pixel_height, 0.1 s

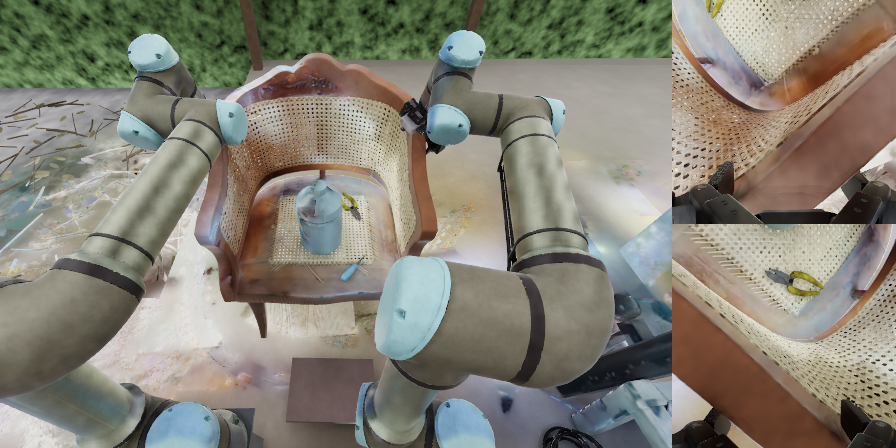R 224 497 726, -3 91 42, -62 -35 71, 88. L -326 498 718, 3 91 42, -58 36 -73, 88. Camera 930, 0 76 65, 100 0 0

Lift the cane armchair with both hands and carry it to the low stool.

R426140441502504501474 L229139440502501498474
